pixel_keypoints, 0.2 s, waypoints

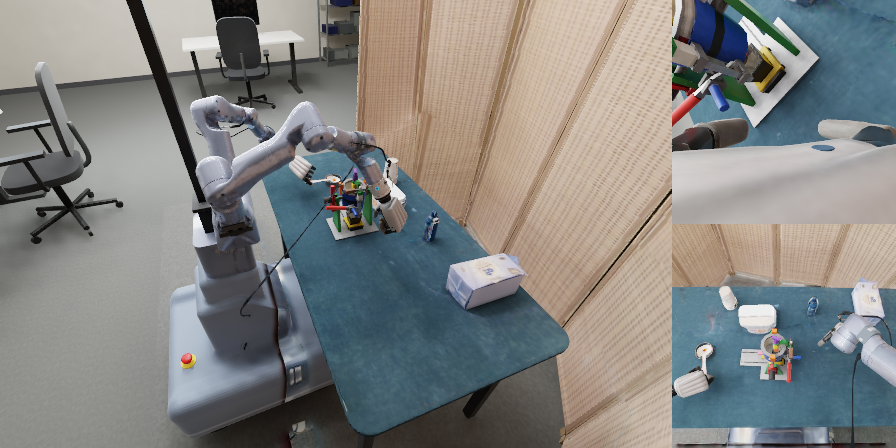R 165 -9 1107, -26 11 96, 78 61 14, 55, tips -11 100 120, -24 146 135, -28 82 82, -48 88 81, -64 89 70. L -119 -199 1508, 48 47 74, 49 56 -67, 20, tips -17 108 104, -2 127 134, 8 89 66, 27 85 67, 45 85 61. Camera 873, -1 -76 -65

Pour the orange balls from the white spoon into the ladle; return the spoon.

R562489501538485500556507501t500501499i500500500 L459414496476437499473434490t500500500i500501500r500500500
